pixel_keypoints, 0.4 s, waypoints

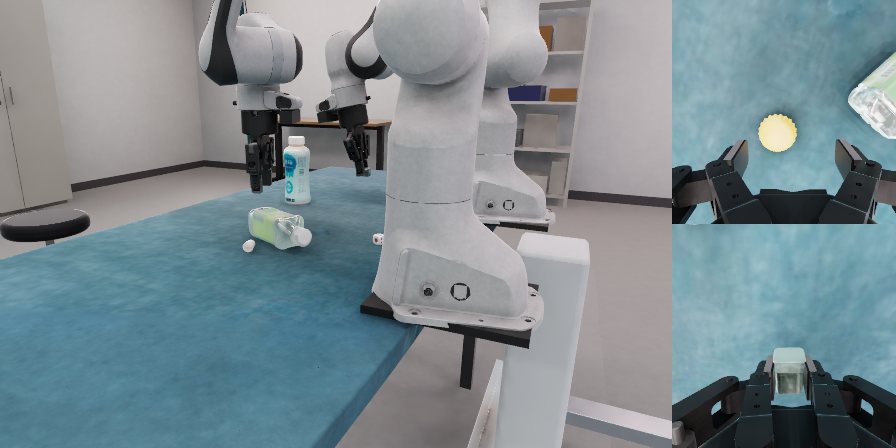R 67 -146 1211, 18 97 18, 39 -24 89, 22. L -158 -85 1001, -1 96 28, -11 28 -95, 70. Camera 276, 0 -96 -27

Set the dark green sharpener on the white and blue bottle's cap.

R476276451486351466486350452 L438316367421419372459410370
